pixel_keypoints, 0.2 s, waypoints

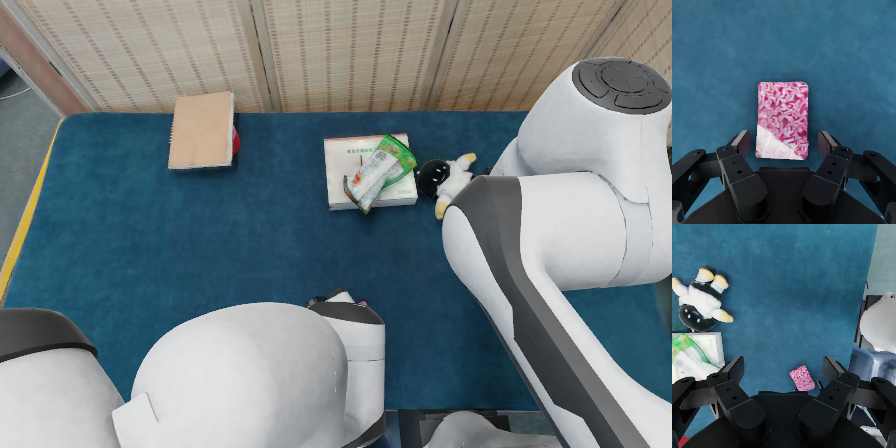R 220 22 604, 2 39 92, 6 92 -39, 85. L 15 213 820, 31 19 93, 49 81 -33, 73. Camera 871, -2 -37 -93

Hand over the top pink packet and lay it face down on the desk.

L487663500518686501497629499
